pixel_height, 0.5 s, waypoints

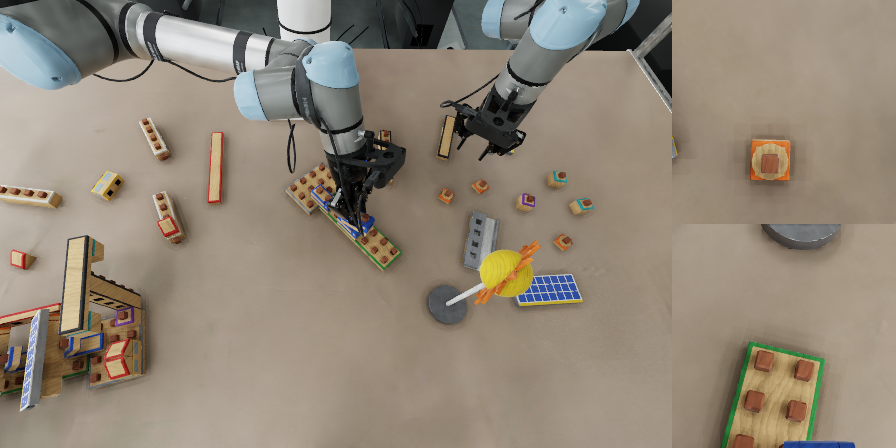R 75 578 299, 21 93 -31, -58 -14 -80, 32. L 335 542 454, 1 100 5, -84 -2 55, 50. Camera 697, 5 90 43, 100 -5 0

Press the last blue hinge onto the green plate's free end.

R366223100519523497468 L474158120494508501499
